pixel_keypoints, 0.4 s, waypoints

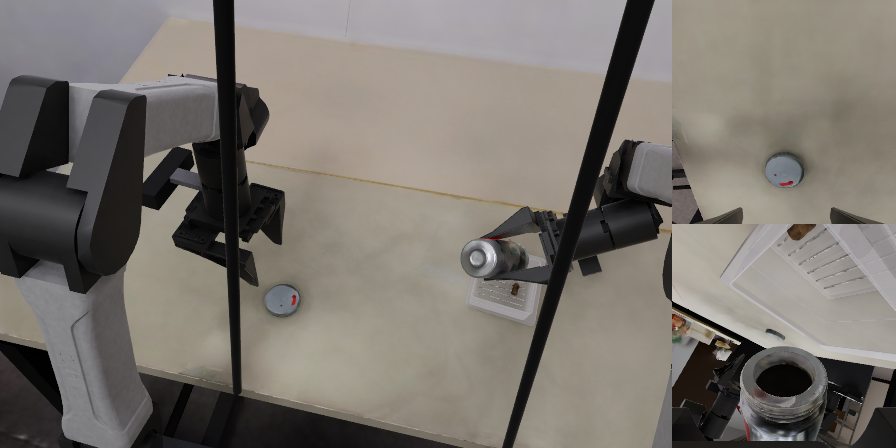R 194 43 741, -87 30 39, 22 95 -24, 44. L -96 47 792, -2 66 75, 34 -70 63, 74. Camera 738, 0 -63 -78

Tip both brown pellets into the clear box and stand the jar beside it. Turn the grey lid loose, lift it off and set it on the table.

R747517509645529503656587506 L422451490445503493416580496
